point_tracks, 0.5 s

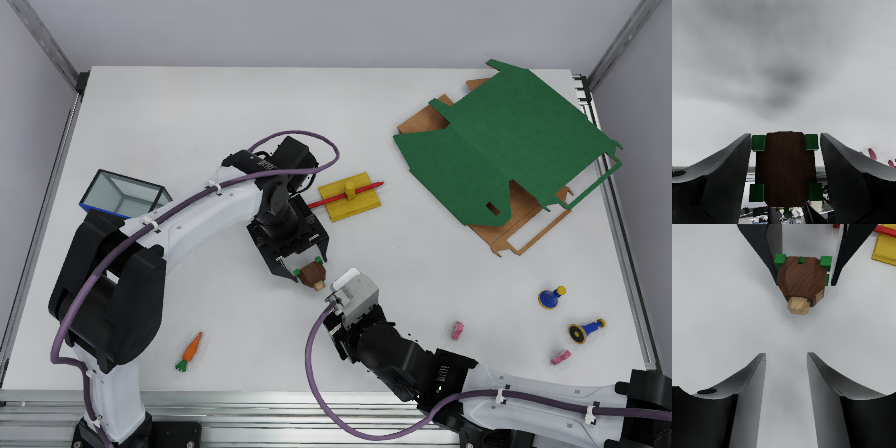R 3 144 777, -58 -44 68, 76 -58 27, 36. L -51 72 854, 20 45 87, 85 -51 7, 53. Camera 860, 0 -42 -91
0: (386.4, 360.9, 0.695)
1: (324.4, 324.6, 0.769)
2: (350.9, 302.6, 0.784)
10: (287.7, 235.7, 0.749)
11: (324.9, 254.2, 0.856)
12: (289.7, 275.5, 0.851)

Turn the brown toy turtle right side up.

0: (385.8, 360.7, 0.693)
1: (323.6, 322.7, 0.766)
2: (350.6, 300.6, 0.781)
10: (276.5, 231.8, 0.750)
11: (303.2, 266.3, 0.848)
12: (288.9, 277.3, 0.840)
